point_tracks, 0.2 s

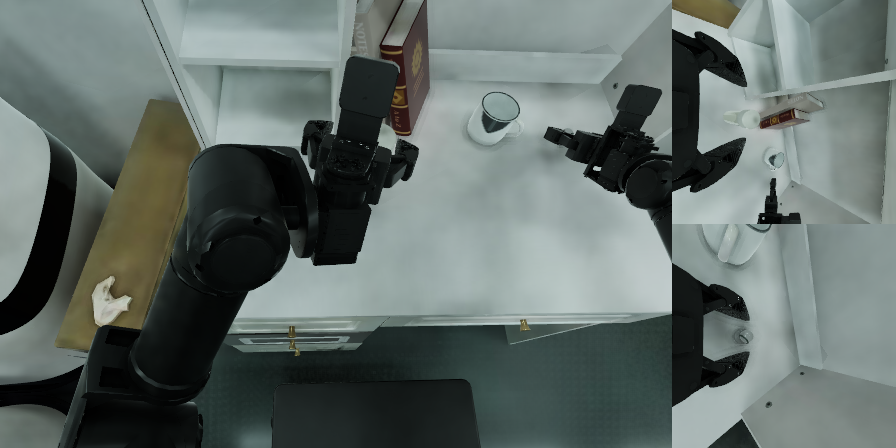R 531 -207 885, 13 -42 90, 97 23 -4, 61. L 43 -134 560, 18 -51 84, 97 26 -5, 92. Camera 719, 6 -40 -91
0: (589.7, 147.2, 0.778)
1: (548.5, 130.5, 0.887)
2: (583.4, 138.4, 0.884)
10: (354.1, 163.2, 0.459)
11: (403.0, 141.5, 0.557)
12: (328.5, 122.7, 0.563)

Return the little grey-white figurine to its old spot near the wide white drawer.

0: (589.8, 147.3, 0.778)
1: (549.3, 130.7, 0.887)
2: (582.7, 138.3, 0.884)
10: (354.1, 163.1, 0.459)
11: (403.0, 141.5, 0.557)
12: (328.5, 122.6, 0.563)
